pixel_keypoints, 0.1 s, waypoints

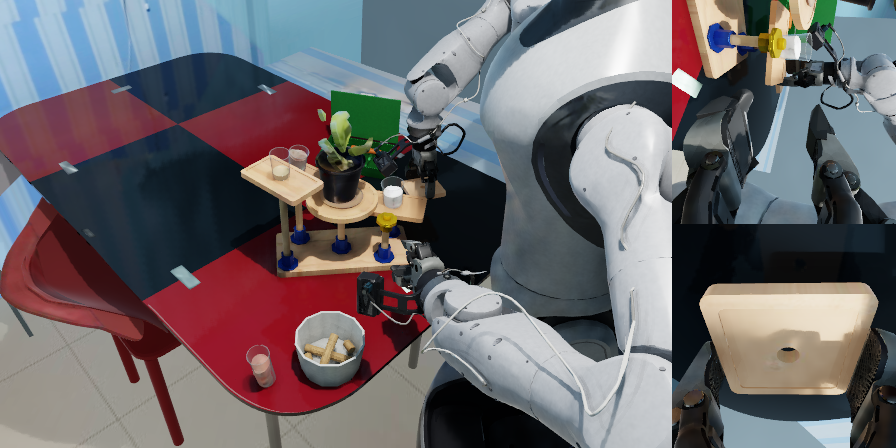R 213 -88 1347, 6 83 56, -23 -53 81, 88. L 127 55 978, -24 -36 90, -3 -93 -37, 35. Camera 851, 0 -78 -63

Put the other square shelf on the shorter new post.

R593347456615426438590420434 L598592500571527501570564499
